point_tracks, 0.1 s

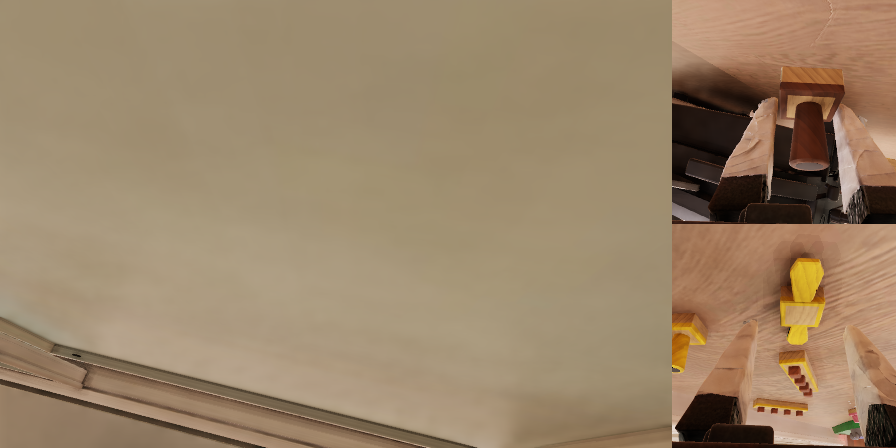R -611 -152 1093, 22 67 71, 77 -56 30, 50. L 370 -89 1018, -40 -12 91, -65 74 -19, 30. Camera 952, 0 -46 -89
0: (25.9, 110.9, 1.008)
1: (46.8, 164.1, 1.083)
2: (76.4, 147.6, 1.104)
10: (561.7, 183.7, 0.908)
11: (507.5, 190.0, 1.013)
12: (521.5, 172.6, 1.022)

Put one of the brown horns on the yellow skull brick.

0: (27.0, 111.6, 1.009)
1: (48.0, 164.6, 1.084)
2: (77.1, 148.3, 1.105)
10: (587.9, 190.6, 0.898)
11: (535.7, 202.0, 1.005)
12: (539.4, 194.0, 1.010)
